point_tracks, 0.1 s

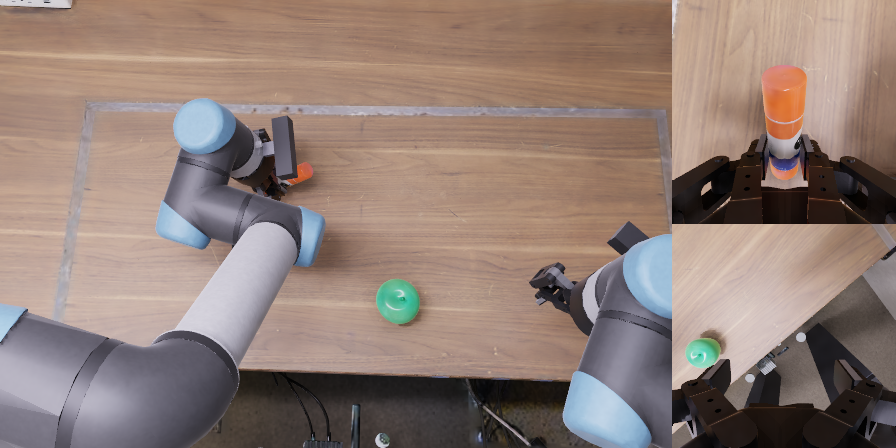R 294 123 942, -1 27 96, 73 66 -18, 85. L -99 -73 1271, 27 20 94, 10 97 -24, 25. Camera 1246, 0 -30 -95
0: (606.2, 306.4, 0.827)
1: (539.5, 294.0, 0.952)
2: (605.3, 351.9, 0.933)
10: (249.9, 160.4, 1.158)
11: (278.3, 193.3, 1.266)
12: (276.0, 167.7, 1.276)

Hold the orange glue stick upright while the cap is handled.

0: (606.1, 306.4, 0.827)
1: (539.4, 294.0, 0.952)
2: (605.3, 352.0, 0.933)
10: (230.6, 165.3, 1.159)
11: (268.5, 188.0, 1.265)
12: (267.2, 176.7, 1.270)
